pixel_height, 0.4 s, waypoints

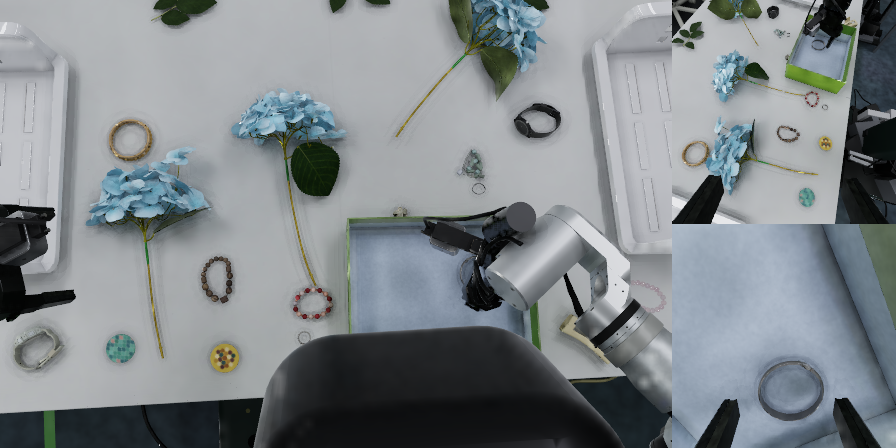R 221 1015 109, -9 100 3, 44 1 90, 70. L -313 731 99, 67 72 18, 33 -7 -94, 88. Camera 1055, 0 98 18, 100 0 0

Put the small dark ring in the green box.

R503220160504533501467
